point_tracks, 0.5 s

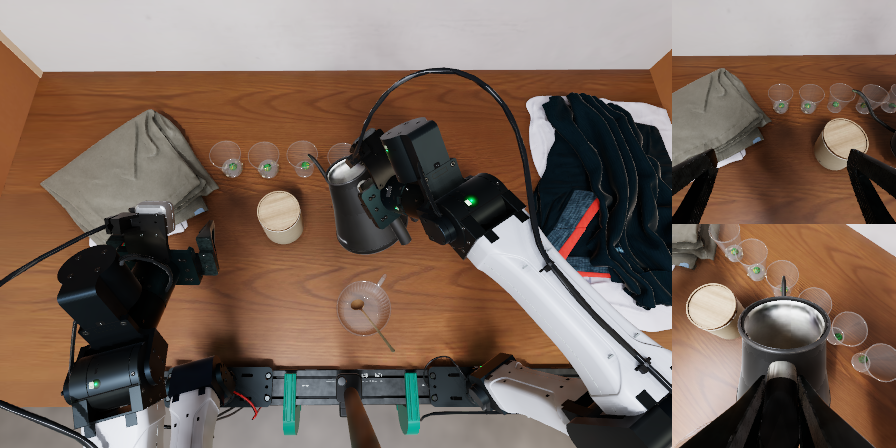R 57 -61 617, -38 -18 91, 78 -60 20, 23. L -242 5 567, 1 -65 76, 100 2 0, 95. Camera 786, 0 -33 -94
0: (409.7, 195.5, 0.508)
1: (360.0, 195.0, 0.613)
2: (379.2, 180.3, 0.621)
10: (149.1, 288.1, 0.476)
11: (216.8, 227.9, 0.567)
12: (142.9, 226.7, 0.567)

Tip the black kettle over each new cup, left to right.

0: (413.1, 187.3, 0.479)
1: (362.1, 178.5, 0.581)
2: (371.5, 171.2, 0.585)
10: (149.1, 288.1, 0.476)
11: (217.2, 227.9, 0.567)
12: (142.5, 226.7, 0.567)
